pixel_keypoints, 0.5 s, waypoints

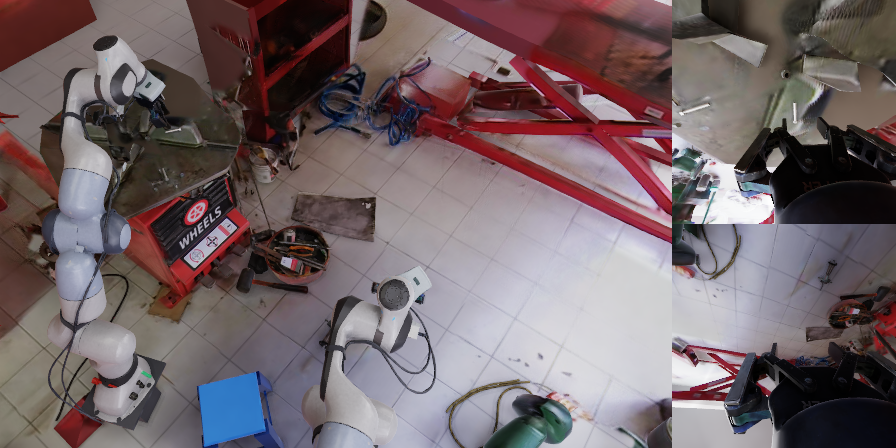R 181 197 1510, 15 11 98, -96 -21 17, 88. L -545 -335 1694, 18 42 89, -22 -87 45, 57. Camera 1252, 0 -57 -82

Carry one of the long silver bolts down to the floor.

L315323523335351516336369519
